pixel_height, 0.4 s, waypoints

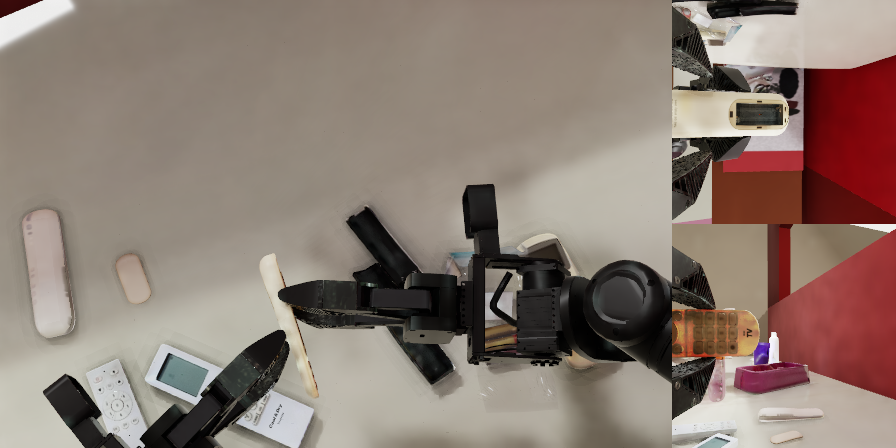R -49 988 195, -100 0 4, 0 100 0, 44. L -44 989 160, 71 0 71, 0 -100 0, 67. Camera 1181, 0 96 27, 100 0 0

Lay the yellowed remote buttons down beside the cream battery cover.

R285304192500500500456 L291339191500500500460
